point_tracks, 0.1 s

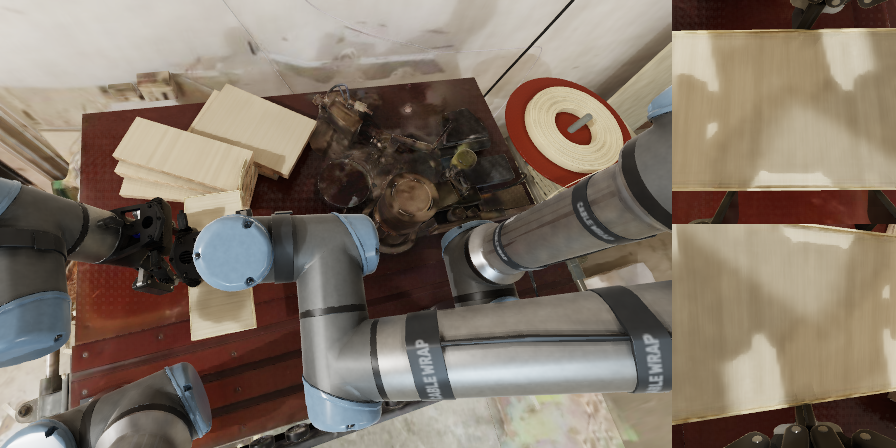R -166 40 604, -21 4 98, -16 -99 0, 0. L -294 62 596, 25 26 93, 20 93 -31, 88. Camera 748, 12 -34 -93
0: (247.1, 246.5, 0.487)
1: (252.5, 249.5, 0.604)
2: (250.8, 239.2, 0.604)
10: (130.8, 243.6, 0.484)
11: (186.1, 283.4, 0.579)
12: (183.4, 230.1, 0.613)

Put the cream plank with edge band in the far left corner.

0: (231.4, 238.2, 0.478)
1: (239.1, 243.0, 0.595)
2: (237.5, 232.6, 0.595)
10: (117.1, 236.5, 0.480)
11: (175.7, 277.5, 0.575)
12: (173.2, 224.2, 0.608)
